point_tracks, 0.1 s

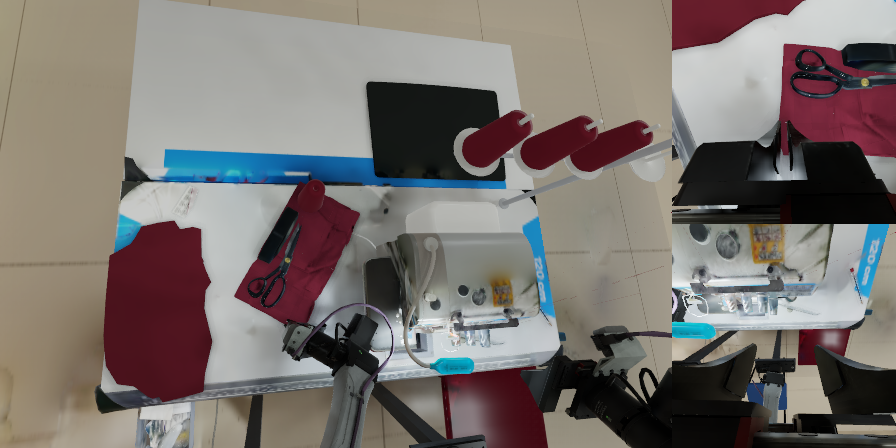R 393 274 589, -17 -29 94, 98 3 18, 87. L -116 249 789, -86 -33 40, 42 -89 17, 9. Camera 852, 20 -19 -96
0: (613.7, 431.7, 0.476)
1: (524.0, 374.7, 0.579)
2: (573.9, 371.3, 0.599)
10: (330.2, 348.4, 0.742)
11: (291.6, 319.2, 0.792)
12: (286.4, 330.1, 0.787)

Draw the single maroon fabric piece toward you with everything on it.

10: (334.2, 363.1, 0.734)
11: (293.9, 335.8, 0.786)
12: (290.1, 343.7, 0.780)
